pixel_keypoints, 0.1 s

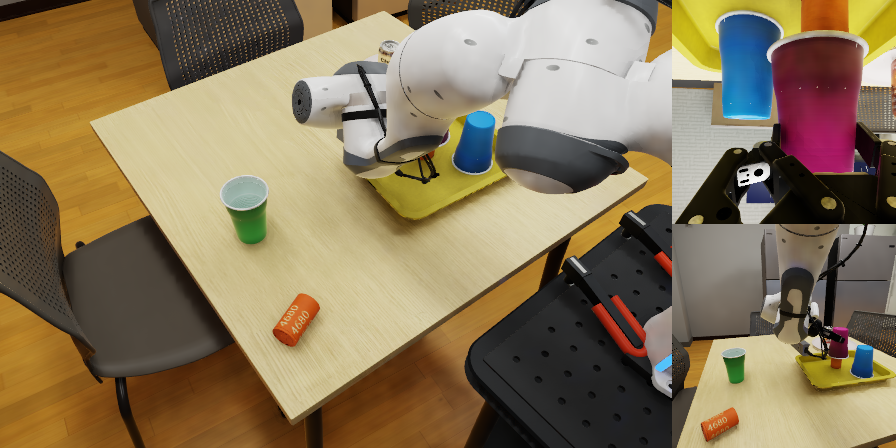R 191 -239 1132, 72 -11 68, -61 -57 55, 67. Camera 836, -1 -66 -75

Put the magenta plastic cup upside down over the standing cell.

R553348533602363534576334528
